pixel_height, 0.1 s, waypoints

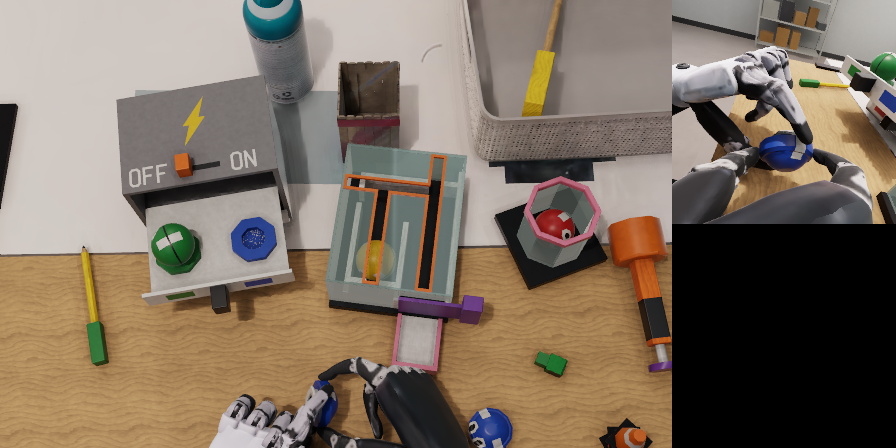R -63 825 148, -95 29 10, 4 -22 97, 44, tips -17 88 169, -16 153 178, -33 104 137, -39 104 115, -53 104 115. L -71 828 141, 72 44 54, 32 -90 31, 53, tips 42 99 150, 42 174 146, 50 117 106, 63 116 91, 86 113 82. Camera 876, -6 92 38, 100 6 0

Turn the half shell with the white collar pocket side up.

R326406050501499499485t500499500i500501500 L320411048500501501507t500500500i500499500m500500500r500500500
